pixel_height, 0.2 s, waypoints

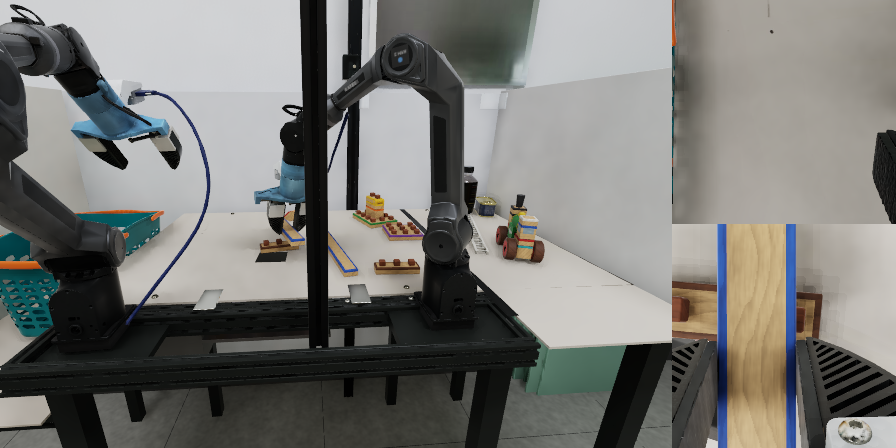R -117 253 760, -19 92 34, 92 4 40, 31. L -389 87 684, 3 74 67, 100 -3 -2, 95. Camera 318, 0 31 95, 100 0 0

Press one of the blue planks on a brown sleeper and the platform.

R276226069502505499469 L148162231500500500501
